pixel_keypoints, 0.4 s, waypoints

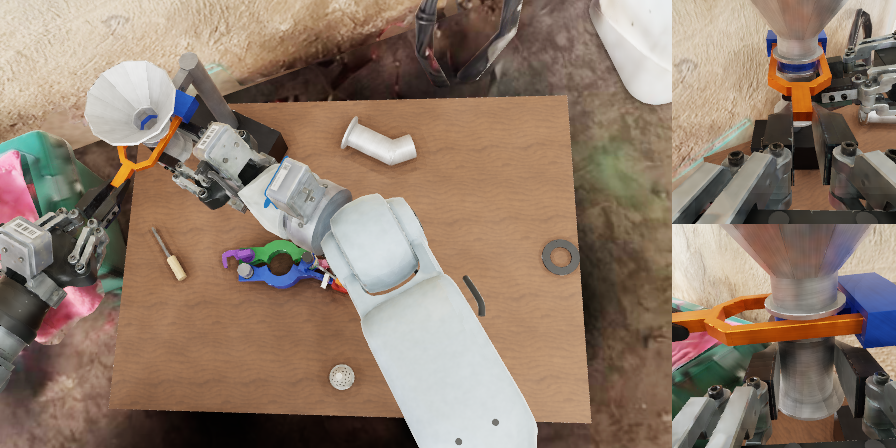R -204 -102 747, -82 -41 39, 51 -84 19, 34. L -241 -44 707, 48 -77 42, 88 43 -21, 12. Camera 967, -11 -26 -96

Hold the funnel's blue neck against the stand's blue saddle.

R405429500317390501336350498 L214554496295434500281423497
